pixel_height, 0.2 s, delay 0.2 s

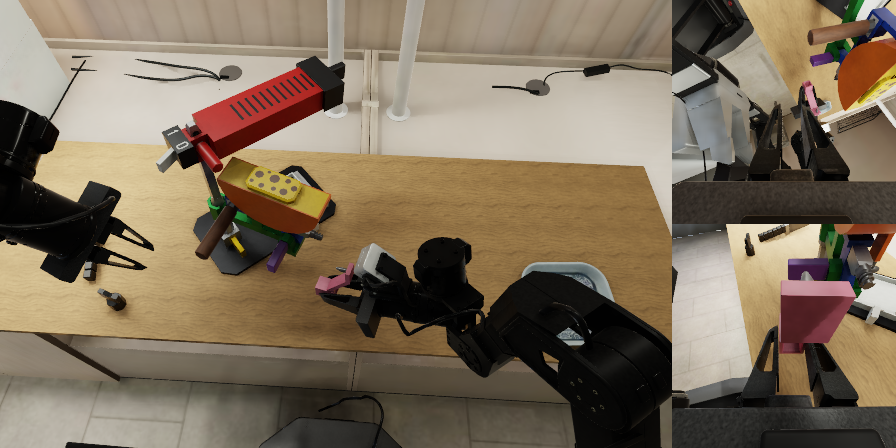R -7 629 276, -90 32 30, 34 6 94, 22. L -231 467 250, 45 89 10, 38 -29 88, 16. Camera 774, 0 85 53, 100 0 0

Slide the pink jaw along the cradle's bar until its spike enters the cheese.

R354264158507506507489 L140254307500500500501
